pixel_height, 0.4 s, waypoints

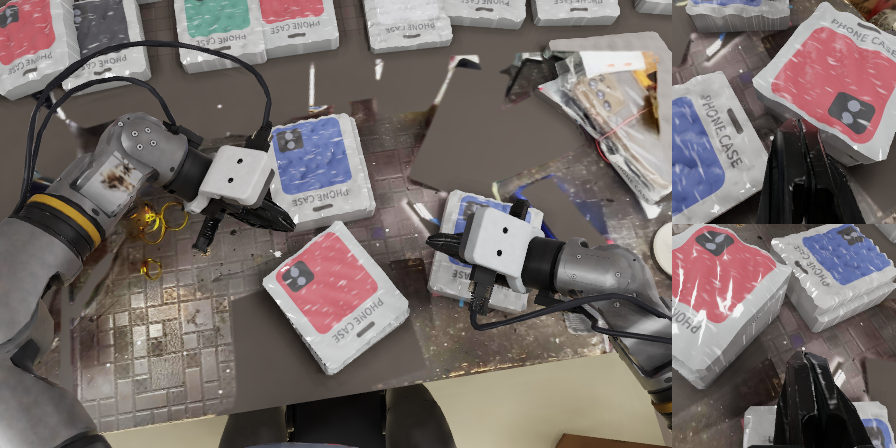R 107 575 163, -74 58 35, 31 -17 94, 0. L -55 578 184, 76 60 -25, -31 -1 -95, 0. Camera 674, 0 95 30, 100 0 0

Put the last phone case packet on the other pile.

R566255065500537472500 L285224096
